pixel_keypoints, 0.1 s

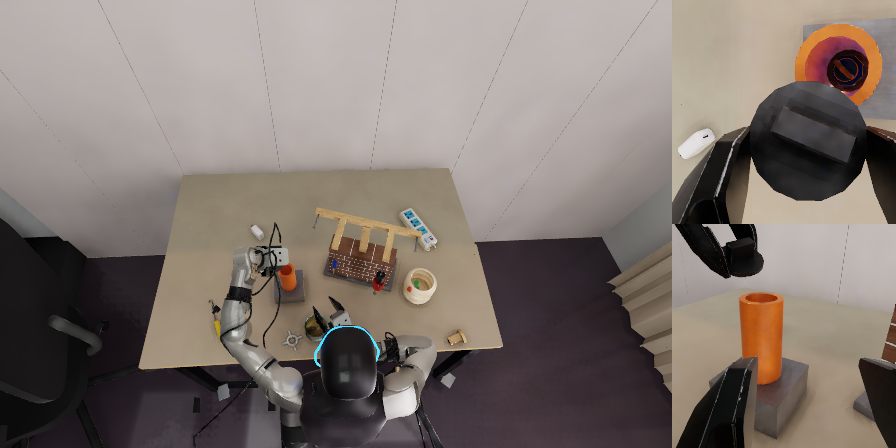R -39 243 1067, -56 -70 45, 83 -45 33, 53. L -195 122 1104, 29 20 94, 9 97 -23, 56. Camera 1189, 3 -56 -83

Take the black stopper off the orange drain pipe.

R510670500476631498498610501 L418551497437566502437550493
